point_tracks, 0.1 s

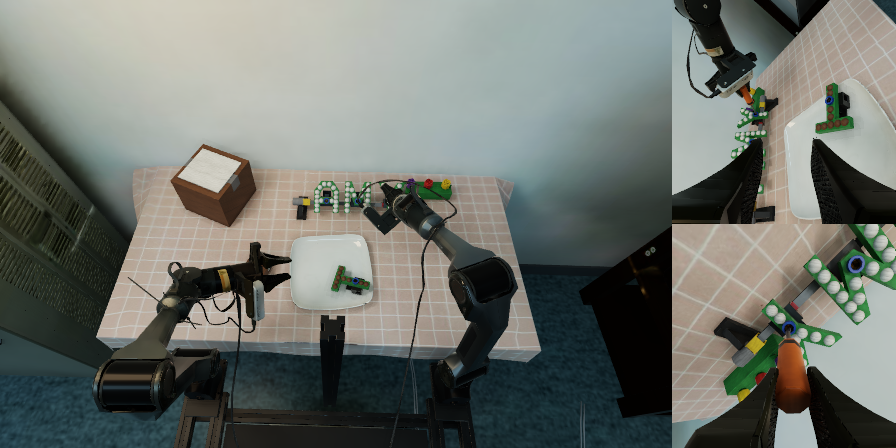R 175 -58 1070, 2 -12 99, -70 -71 -7, 20. L -120 105 895, 87 -13 48, -3 95 30, 34. Camera 1019, 2 -54 -84
0: (404.1, 206.6, 0.951)
1: (402.3, 208.4, 1.072)
2: (392.7, 198.4, 1.069)
10: (234.9, 278.5, 0.837)
11: (285.4, 278.8, 0.903)
12: (285.1, 257.9, 0.887)

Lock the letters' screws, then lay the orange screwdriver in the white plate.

0: (404.1, 206.5, 0.953)
1: (399.8, 205.8, 1.073)
2: (395.0, 200.7, 1.072)
10: (234.9, 278.4, 0.836)
11: (285.4, 278.8, 0.903)
12: (285.1, 257.7, 0.886)
